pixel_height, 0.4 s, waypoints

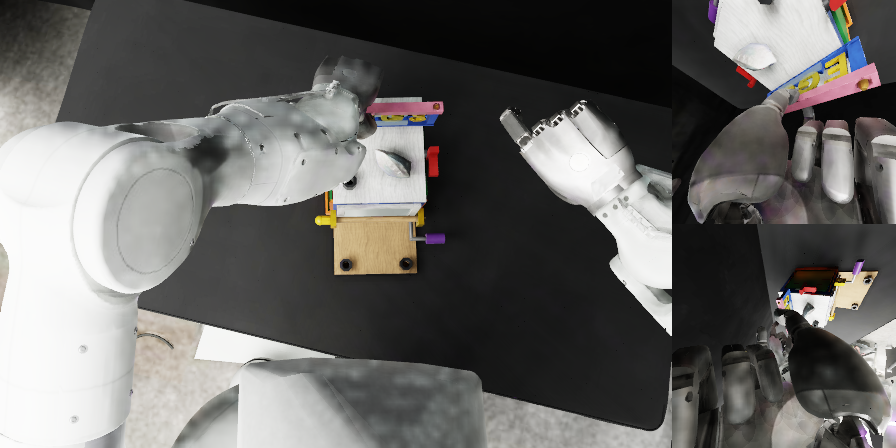R 239 672 224, -5 78 62, 53 55 -65, 26, tips -45 -78 197, -43 -111 197, -24 -78 96, -5 -82 91, 16 -87 80. L 52 813 302, 16 99 5, -5 -4 100, 15, tips -42 83 194, -42 105 194, -25 77 99, -5 79 94, 14 83 85. Camera 1012, 0 99 15, 100 0 0

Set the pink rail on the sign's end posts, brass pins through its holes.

R525129341500500500502t501499500i500500500r500500500 L370107210499499499516t497494503i498506502
